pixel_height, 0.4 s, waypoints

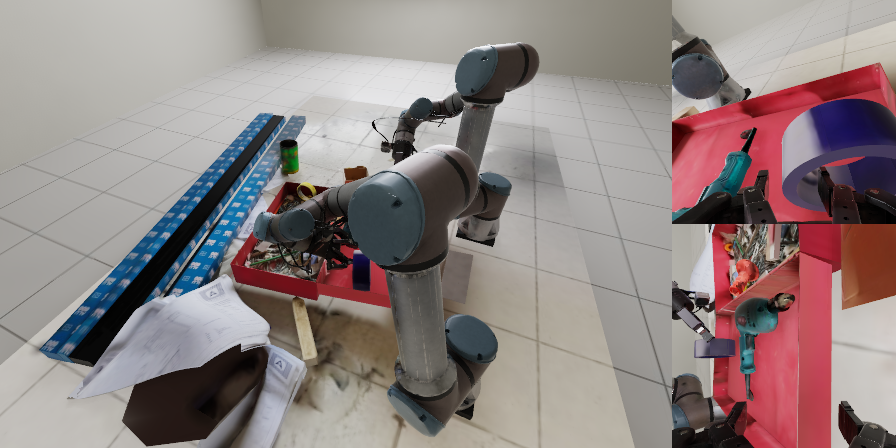R 237 734 1073, -22 55 -81, 21 84 51, 81. L 57 739 694, 82 54 17, -6 37 -93, 47. Camera 872, 0 66 75, 100 0 0

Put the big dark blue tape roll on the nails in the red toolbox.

R396184138500500500501 L359256123500500500501
